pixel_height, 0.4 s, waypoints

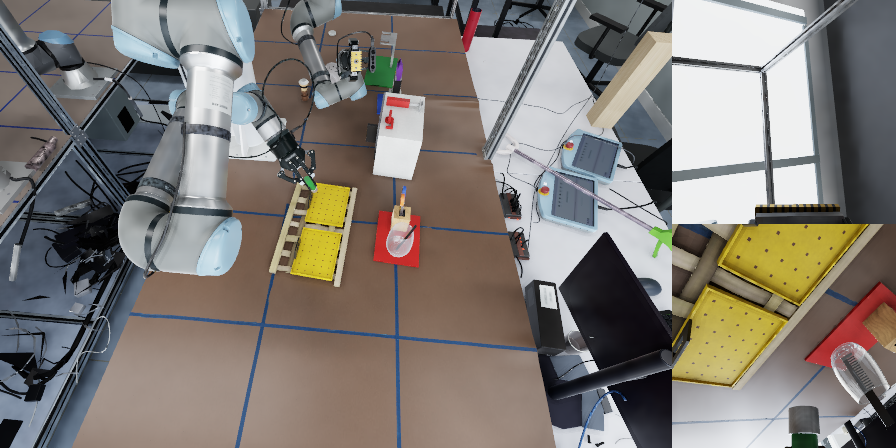R -64 784 689, 57 64 -51, 81 -35 47, 18. L 74 628 1097, 8 -48 -87, -2 -88 48, 58. Camera 1014, 1 82 57, 100 -1 0

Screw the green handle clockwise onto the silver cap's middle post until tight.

R341135323525460478482 L356061386500500500460
